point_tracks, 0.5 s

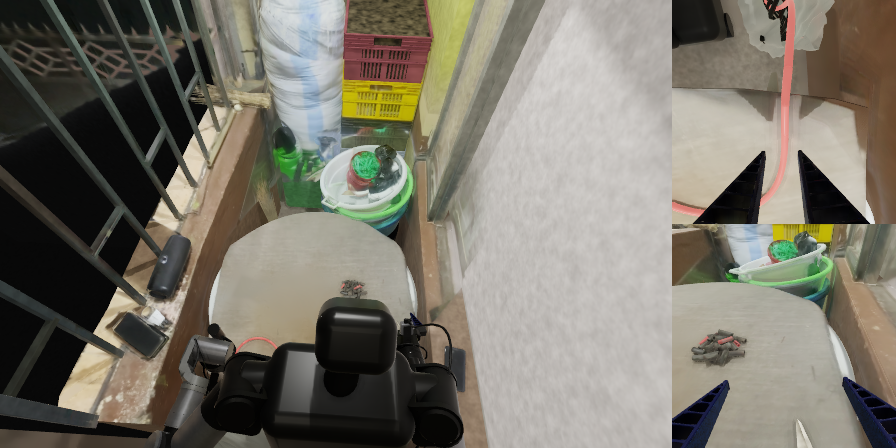R 231 346 1315, -11 -63 77, 99 -8 7, 103. L -392 515 1260, -9 57 82, -98 -19 3, 32. Camera 1384, 2 -57 -82
0: (405.7, 344.6, 1.223)
1: (381.2, 317.7, 1.311)
2: (413.5, 314.4, 1.320)
10: (221.0, 358.8, 1.161)
11: (220.1, 365.8, 1.260)
12: (234.1, 368.7, 1.259)

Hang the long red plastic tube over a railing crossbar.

10: (221.4, 360.1, 1.170)
11: (220.9, 367.2, 1.268)
12: (233.8, 369.9, 1.267)
